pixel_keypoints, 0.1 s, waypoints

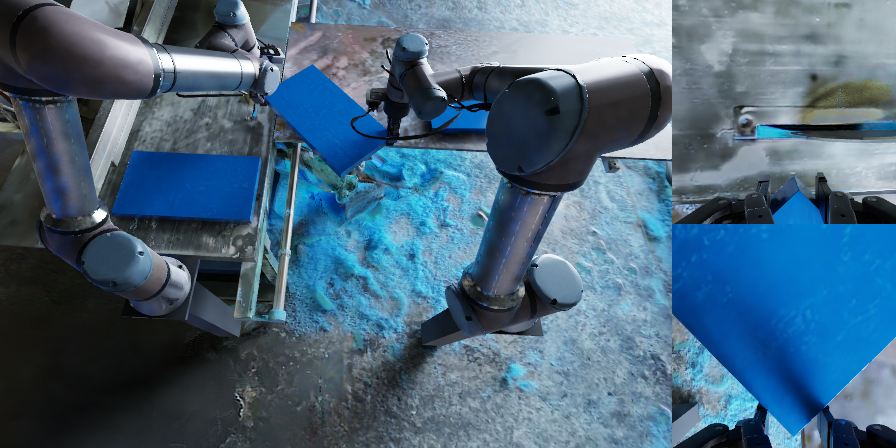R 167 -270 1059, -1 43 90, 8 -90 43, 42. L -234 -413 1120, 8 33 94, 4 -94 33, 40. Camera 906, 2 -41 -91

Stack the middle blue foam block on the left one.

R553316477547367485547352476 L409266478422300477421316483
